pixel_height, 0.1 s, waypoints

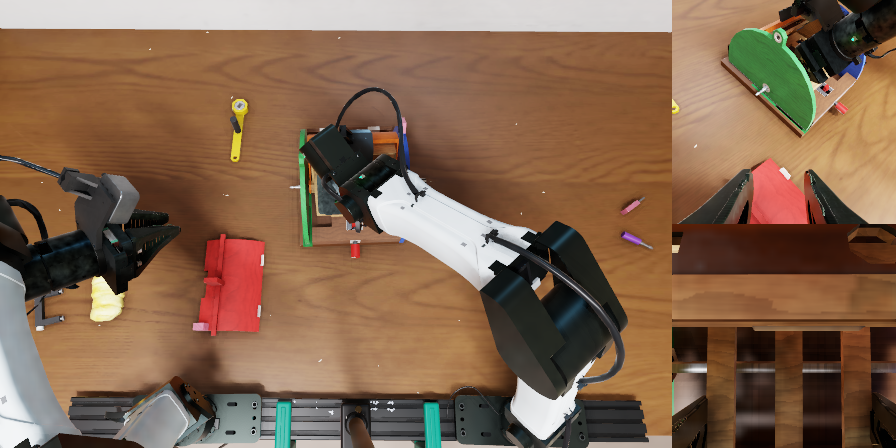R 28 724 307, -2 90 44, 100 1 4, 71. L -221 552 183, 68 53 50, 68 -21 -70, 25. Camera 786, 0 95 32, 100 0 0

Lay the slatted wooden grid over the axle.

R354192056499500499488 L166228233500501501499
